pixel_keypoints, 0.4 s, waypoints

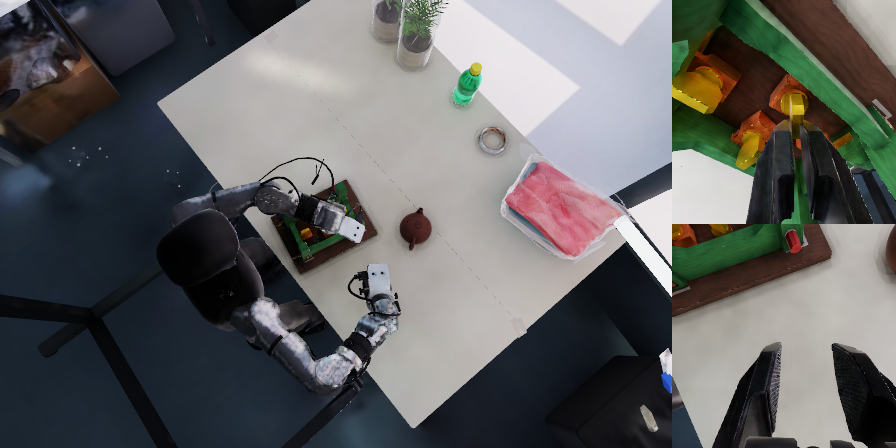R 95 139 1159, -8 -42 90, 99 -12 4, 33. L -21 15 1226, -7 22 97, -36 90 -23, 6. Camera 1257, -1 -26 -97

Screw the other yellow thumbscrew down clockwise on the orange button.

R545623500529584500546580500 L494494501490512502494503500
